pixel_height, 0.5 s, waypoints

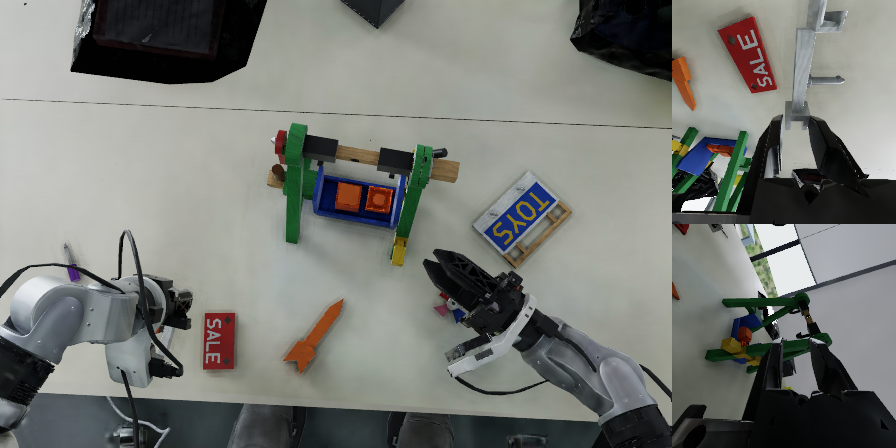R 112 689 125, -79 -8 60, 22 -96 16, 26. L -199 780 93, 16 97 20, -97 11 23, 24. Camera 834, 0 97 24, 100 0 0

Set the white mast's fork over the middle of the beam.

R379309105483497525501 L258292068482481441476
